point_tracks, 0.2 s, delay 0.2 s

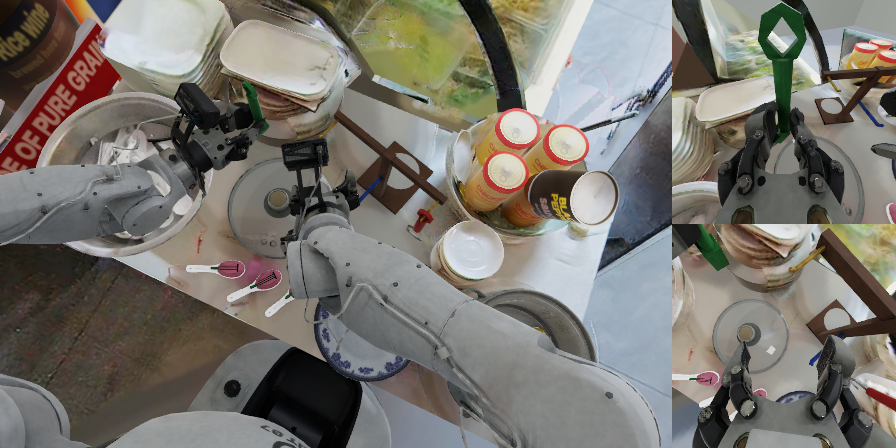R -23 -71 756, -6 -53 84, 99 -15 -3, 97. L -144 -187 746, 73 -60 32, 68 71 -19, 15. Camera 891, 0 -27 -96
0: (325.9, 219.3, 0.654)
1: (291.4, 189.6, 0.757)
2: (355.3, 179.6, 0.754)
10: (199.3, 156.3, 0.707)
11: (261.7, 125.8, 0.742)
12: (249.1, 112.7, 0.749)

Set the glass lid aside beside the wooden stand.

0: (340.3, 217.0, 0.629)
1: (309.7, 180.5, 0.733)
2: (377.4, 179.2, 0.725)
10: (227.7, 178.8, 0.736)
11: (282.8, 144.5, 0.773)
12: (275.6, 137.4, 0.777)
